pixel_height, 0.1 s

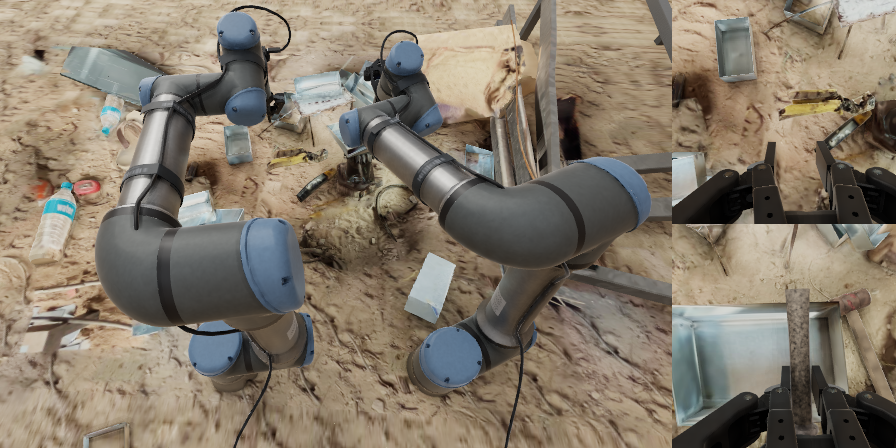R 135 719 808, -6 92 38, 95 -7 31, 20. L -193 646 747, -5 94 33, 99 1 13, 35. Camera 977, 1 84 54, 100 -1 0

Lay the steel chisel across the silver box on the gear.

R378124259500500500519 L262118330500500500499
